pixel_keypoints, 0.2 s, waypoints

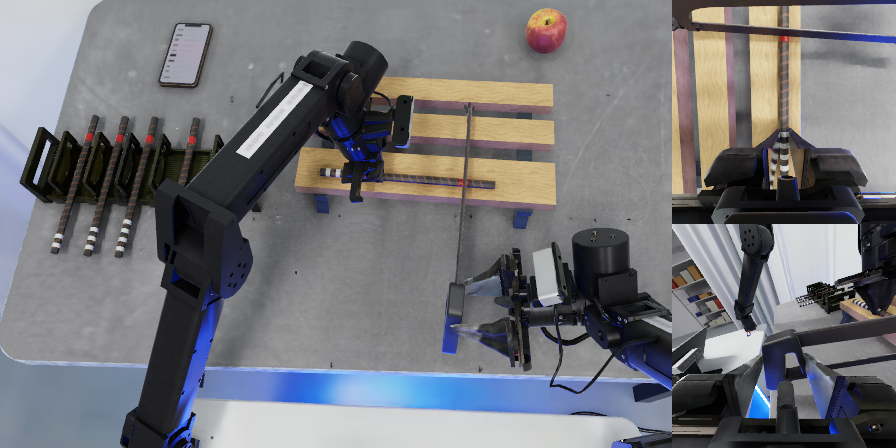R 163 113 757, -95 10 30, 13 -74 66, 56. L 64 -78 888, 38 42 83, -14 91 -40, 12. Camera 863, -9 -41 -91

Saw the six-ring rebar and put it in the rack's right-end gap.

R718604512623628529623597495 L513364500539436503541419497
